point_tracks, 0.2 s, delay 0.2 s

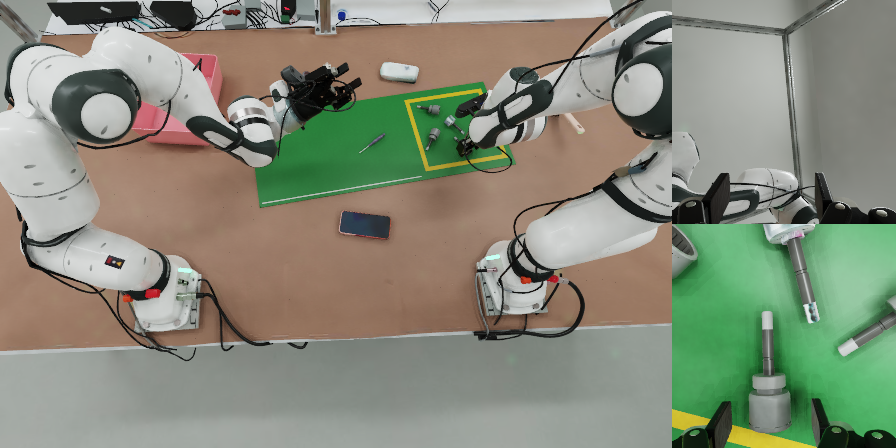R 460 -256 1132, 0 31 95, 88 -45 15, 60. L 40 -368 807, 83 -33 -46, -52 -15 -84, 64. Camera 1018, 1 -31 -95
0: (483.6, 130.2, 1.018)
1: (459.1, 155.1, 1.126)
2: (478.1, 145.5, 1.138)
10: (313.7, 99.6, 0.862)
11: (343.7, 65.6, 0.772)
12: (360.1, 83.8, 0.842)

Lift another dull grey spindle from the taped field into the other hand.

0: (484.0, 130.3, 1.018)
1: (464.0, 152.8, 1.129)
2: (473.4, 147.9, 1.135)
10: (313.7, 99.6, 0.862)
11: (343.7, 65.6, 0.772)
12: (360.2, 83.8, 0.842)
